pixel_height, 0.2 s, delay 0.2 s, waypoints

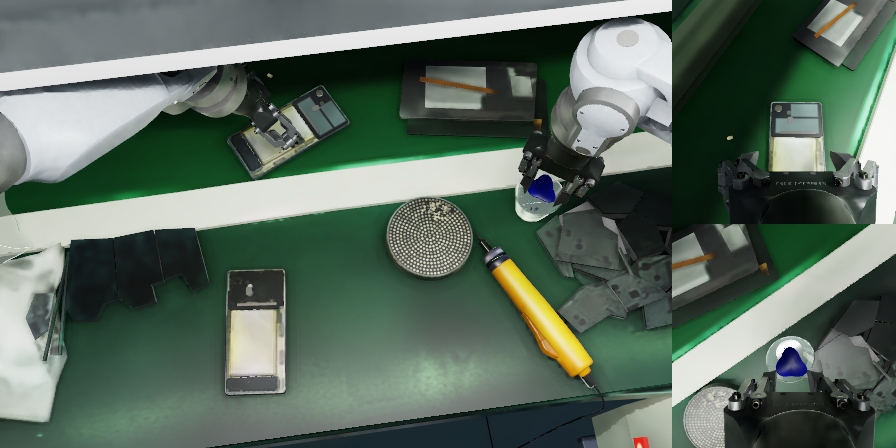R 264 927 399, 0 100 0, 89 0 -45, 37. L -70 970 534, 37 90 25, 56 0 -83, 87. Camera 1002, 0 93 36, 100 0 0

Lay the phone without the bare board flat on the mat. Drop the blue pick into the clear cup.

R542194073500499500495 L286117033500498500501
